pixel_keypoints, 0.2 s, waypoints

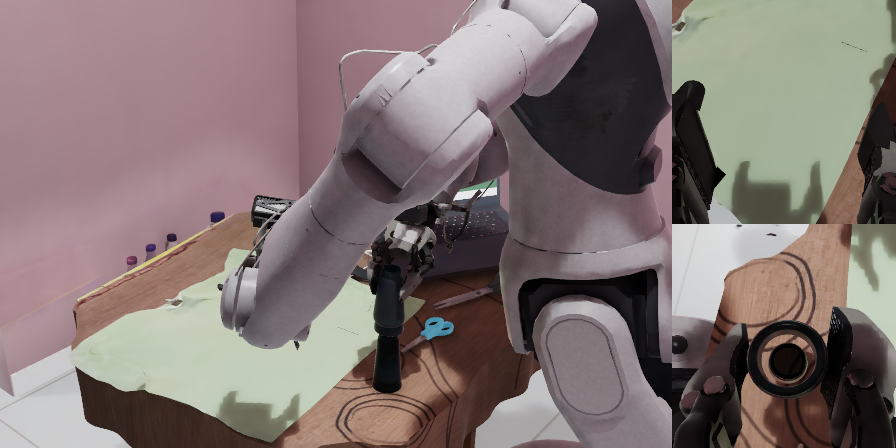R 78 103 1317, -38 85 -36, -88 -21 42, 41. L -75 81 1251, 0 -5 100, 99 13 0, 78. Camera 817, 0 -91 -42

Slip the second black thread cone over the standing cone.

R579506502564612506541603498 L443600500483591500413578500
